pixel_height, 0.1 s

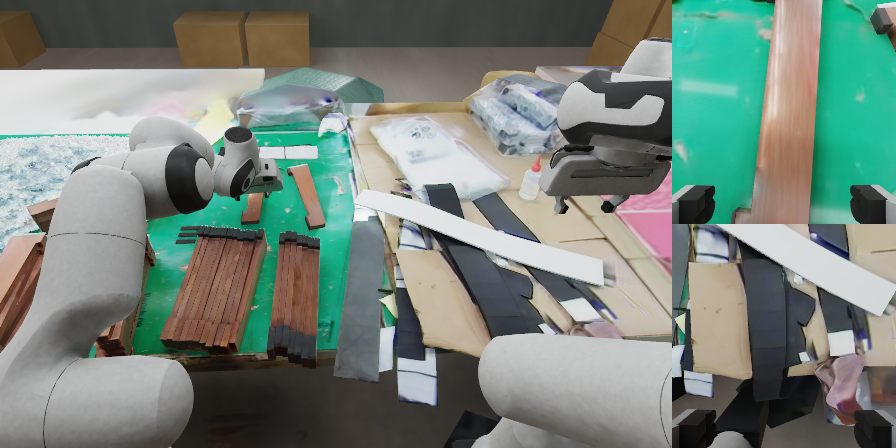R 464 434 565, -1 100 -3, 100 2 7, 78. L -256 739 998, -5 94 34, 98 -1 18, 78. Camera 800, 1 65 76, 100 -1 0

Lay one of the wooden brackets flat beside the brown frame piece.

R585207366 L253203029504510502501
